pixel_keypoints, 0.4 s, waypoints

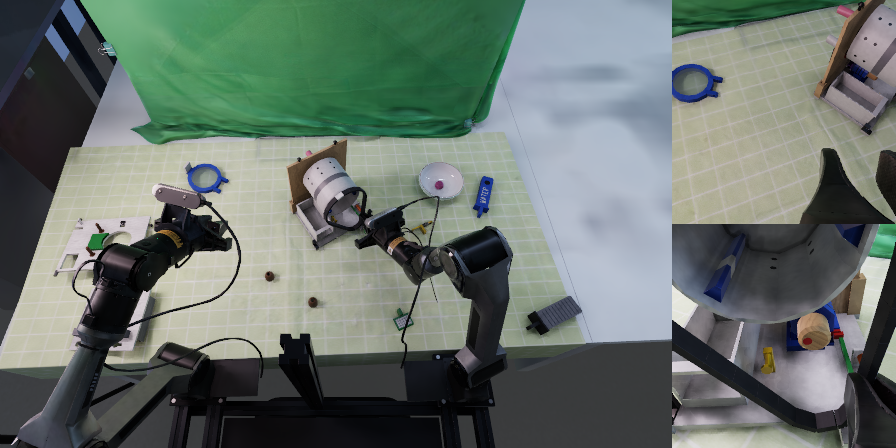R 75 -15 1019, -53 -51 68, 84 -43 33, 4. L -233 -1 741, 26 -26 93, 95 26 -19, 27. Camera 934, 0 -49 -87

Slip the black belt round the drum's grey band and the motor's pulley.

R555526498524488497530485494 L340528500390503501370496499
